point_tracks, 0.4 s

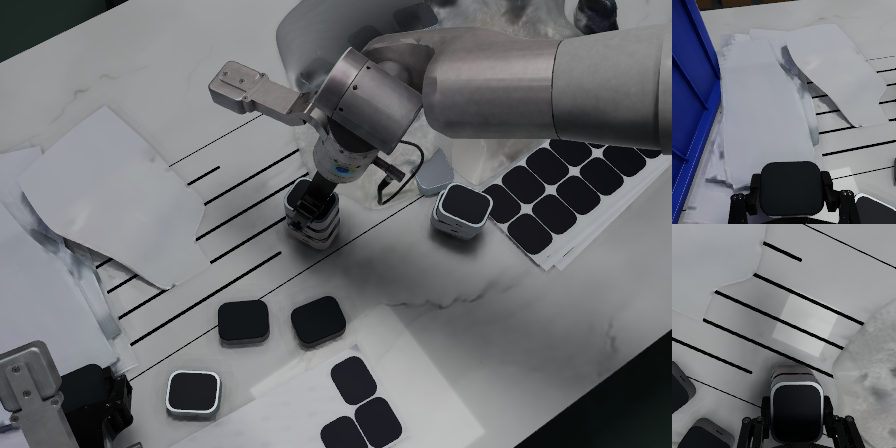R -26 -26 900, -22 31 93, 51 -77 38, 47. L -256 171 774, -34 -39 86, 90 -39 19, 58. Camera 864, 0 -44 -90
0: (337.2, 162.6, 0.789)
1: (298.7, 223.9, 0.888)
2: (328.6, 180.3, 0.913)
10: (87.8, 475.5, 0.671)
11: (116.7, 379.3, 0.781)
12: (41.7, 412.5, 0.766)

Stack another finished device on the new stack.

0: (336.6, 164.2, 0.792)
1: (295.2, 229.8, 0.888)
2: (331.8, 176.2, 0.918)
10: (87.5, 475.8, 0.671)
11: (97.0, 388.1, 0.777)
12: (61.8, 403.6, 0.770)
